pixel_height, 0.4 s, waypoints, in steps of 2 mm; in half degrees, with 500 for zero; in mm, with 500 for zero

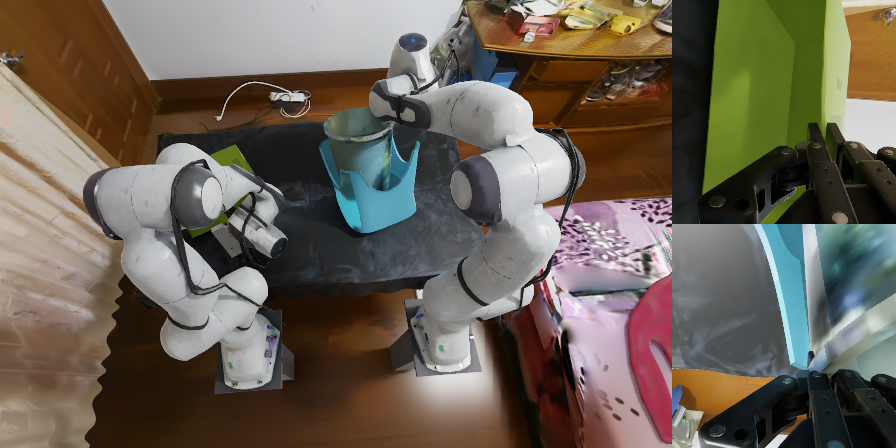R 183 845 834, 1 97 22, -99 4 -12, 5. L -403 1011 599, -70 35 62, -24 -94 26, 9. Camera 1842, 0 89 46, 100 0 0

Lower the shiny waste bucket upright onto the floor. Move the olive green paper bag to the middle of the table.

R389105522499500500495 L222206413499499499491
